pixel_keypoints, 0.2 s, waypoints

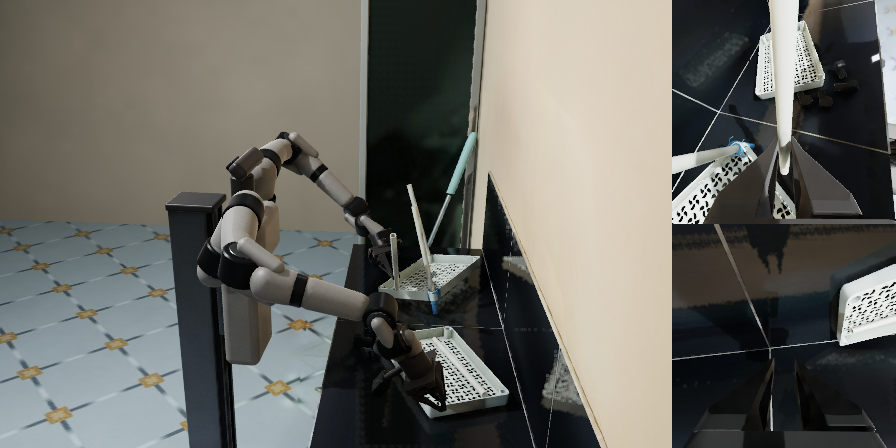R 212 361 1346, 52 80 30, 16 -44 89, 25. L 170 146 1915, 30 81 -50, -95 30 -9, 14. Base. Camera 925, 0 -94 -34

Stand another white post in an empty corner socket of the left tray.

R575700500604776502604756498 L539517525550564520557561521 B500500500
